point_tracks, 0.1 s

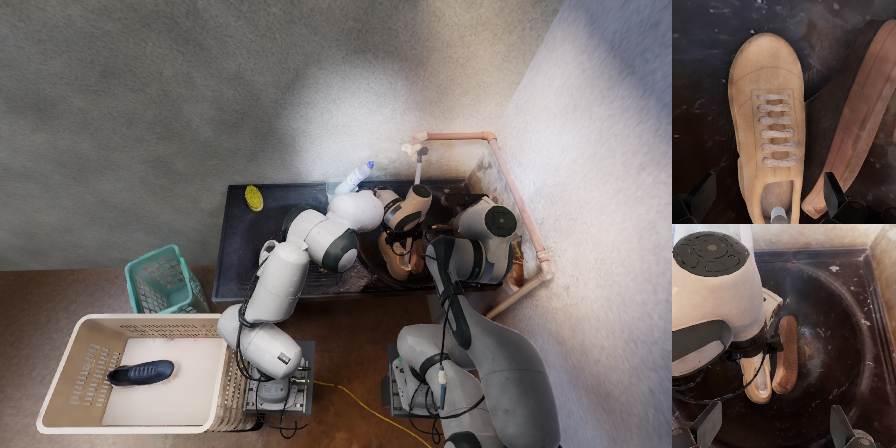R 355 23 1036, 2 8 100, 100 2 -2, 89. L 275 91 1380, -4 58 82, 98 -15 15, 89. Camera 1157, 0 -52 -85
0: (460.9, 228.9, 0.916)
1: (430.0, 230.8, 1.037)
2: (464.4, 231.6, 1.035)
10: (407.0, 229.5, 1.282)
11: (412.8, 243.4, 1.388)
12: (388.6, 247.5, 1.371)

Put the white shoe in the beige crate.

10: (406.9, 229.9, 1.282)
11: (412.7, 243.8, 1.388)
12: (388.4, 247.8, 1.371)
